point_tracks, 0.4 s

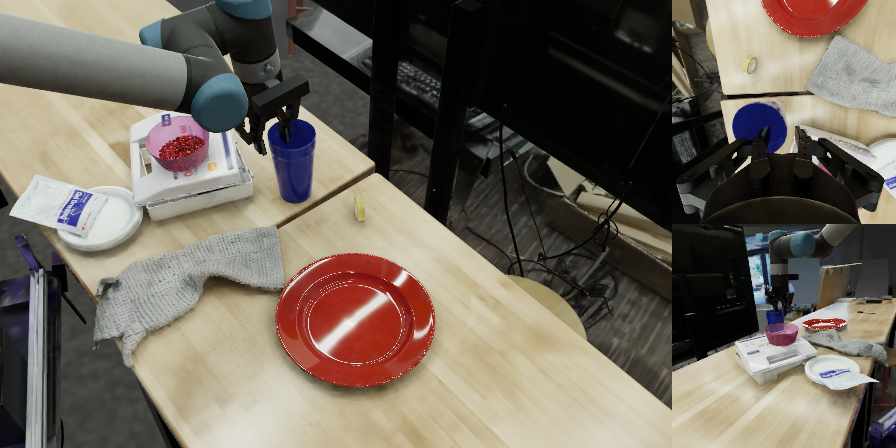R -113 -150 1177, 8 62 78, -80 50 -32, 40. Camera 924, 0 -67 -74
0: (261.2, 86.6, 1.083)
1: (286.3, 131.8, 1.187)
2: (258.2, 147.5, 1.167)

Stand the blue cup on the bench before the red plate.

0: (261.5, 92.5, 1.090)
1: (286.4, 137.1, 1.193)
2: (258.2, 152.7, 1.174)
